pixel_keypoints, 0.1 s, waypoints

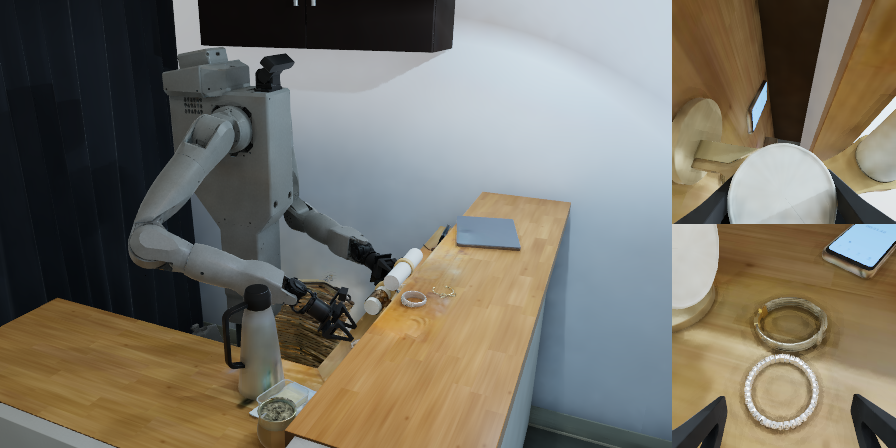R 46 320 1763, 83 56 6, -16 34 -93, 75. L 195 187 1951, 49 42 -76, 15 -90 -40, 49. Base. Head 0 40. Camera 960, 0 -94 -34

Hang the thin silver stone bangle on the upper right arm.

R483627502518647504514673499 L539559500561572501557596499 B500500500
